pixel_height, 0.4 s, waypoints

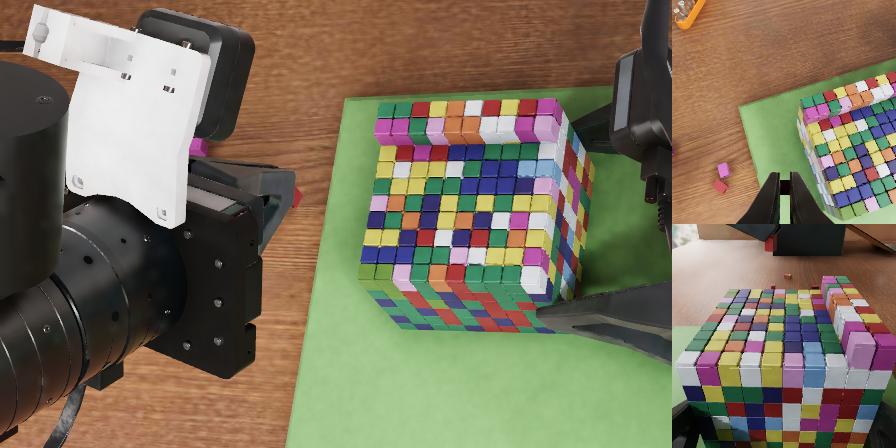R -151 670 336, -98 14 17, 17 0 99, 81. L -265 597 340, 34 69 64, 88 0 -47, 6. Camera 698, -33 83 44, 93 37 0

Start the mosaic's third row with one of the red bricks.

R581226028500500500498 L305156108504468499497
